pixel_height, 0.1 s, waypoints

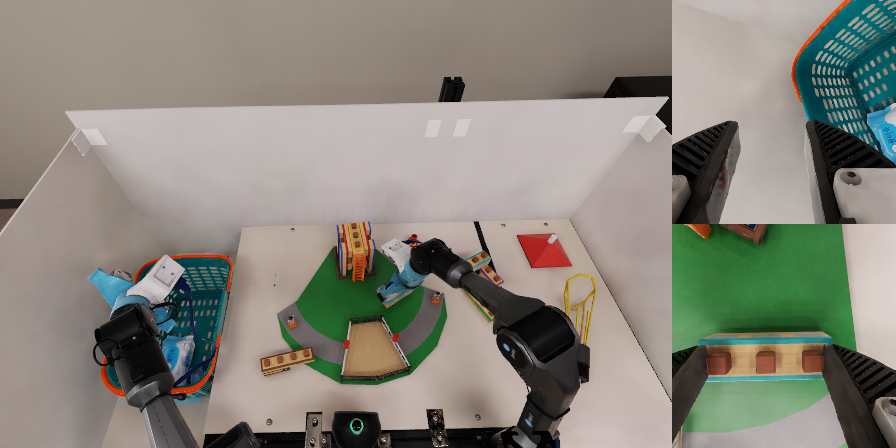R 159 848 456, -13 97 20, 84 0 54, 77. L -412 623 339, -47 61 63, 60 75 -28, 43. Camera 905, -1 78 63, 100 1 0

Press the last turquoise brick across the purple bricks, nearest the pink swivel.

R410270142502500501459 L137288282500500499501
